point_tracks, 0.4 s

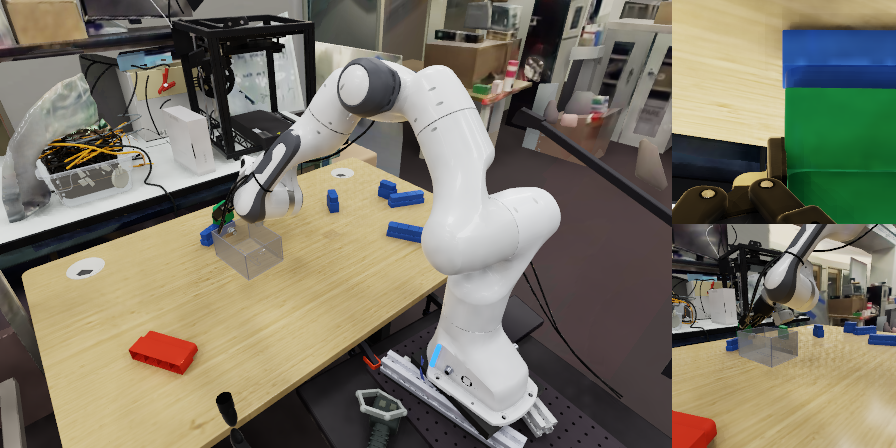R -346 -35 1193, -65 40 65, -45 49 -75, 63. Camera 693, 0 -84 -55
0: (242.2, 195.0, 1.115)
1: (231.9, 206.4, 1.225)
2: (213.8, 219.1, 1.162)

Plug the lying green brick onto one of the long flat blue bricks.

0: (243.7, 203.2, 1.133)
1: (229.5, 217.5, 1.226)
2: (220.5, 224.3, 1.194)
